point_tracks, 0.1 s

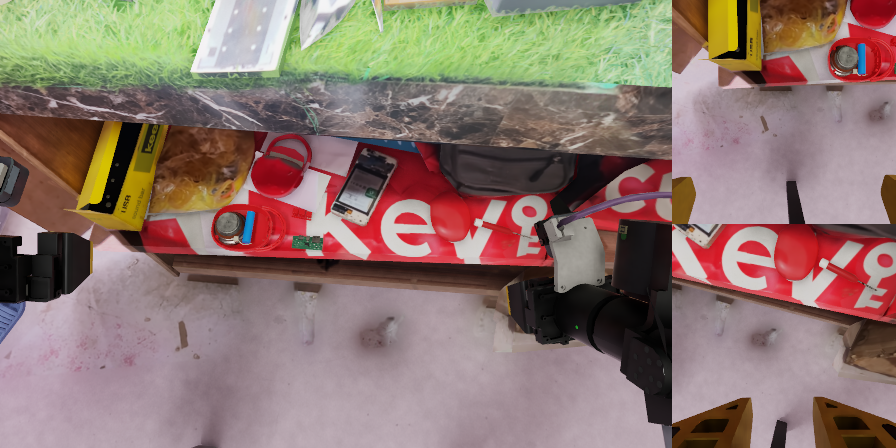R 240 81 535, -13 -10 99, 98 -16 12, 27. L -328 28 477, 6 -9 99, 100 6 -5, 93. Camera 760, 0 -37 -93
0: (605.2, 321.2, 0.416)
1: (514.5, 293.6, 0.532)
2: (550.1, 286.6, 0.537)
10: (-74.6, 272.1, 0.358)
11: (84.8, 253.5, 0.474)
12: (-14.9, 246.5, 0.480)

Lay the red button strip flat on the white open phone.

0: (565.1, 314.0, 0.439)
1: (479.6, 285.9, 0.551)
2: (511.4, 274.6, 0.559)
